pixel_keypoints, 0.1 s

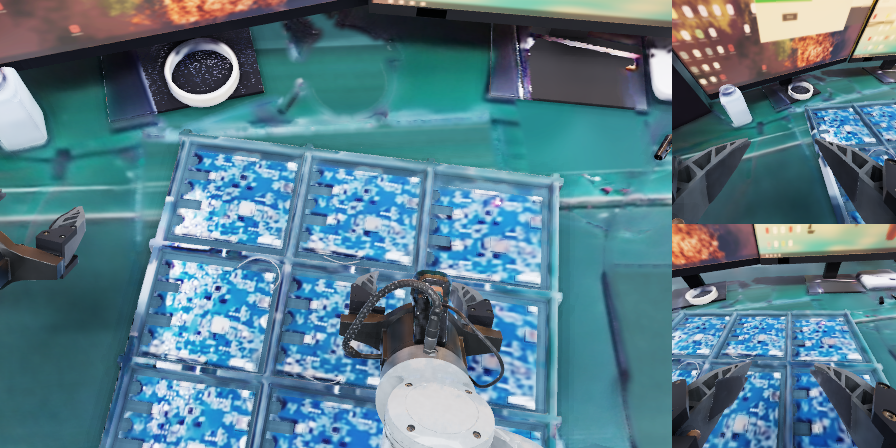R 82 68 757, 5 -44 90, 99 12 0, 79. L -301 -17 726, 17 -46 87, 97 21 -8, 79. Camera 792, 0 -42 -91

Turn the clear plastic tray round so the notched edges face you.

R581736502533629508626647503
